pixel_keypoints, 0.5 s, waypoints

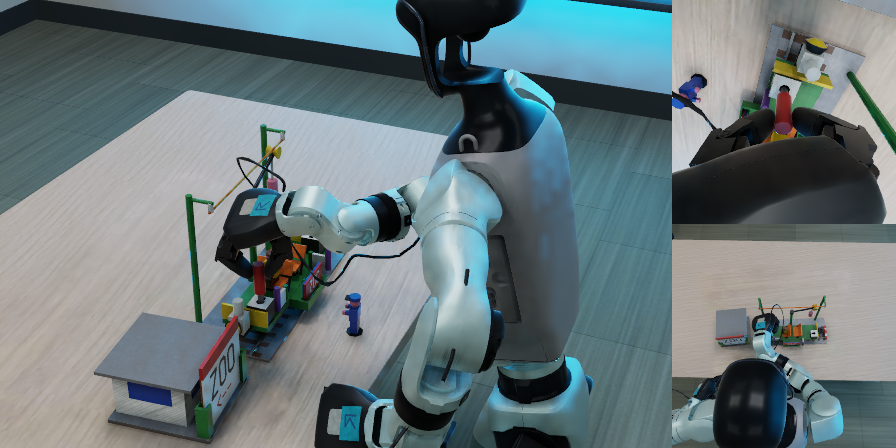R -108 66 1391, 4 73 68, -100 0 6, 14, tips -10 71 124, -9 93 122, -47 42 56. L 49 230 1212, 40 14 91, -87 -24 42, 30, tips 11 60 126, 12 98 130, 46 40 54. Camera 861, 0 -87 -50

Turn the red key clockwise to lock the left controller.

R413488505431582504417582504t500499500i500500500m500500500 L501788499520772500561794499t500501500i500499500m500500500
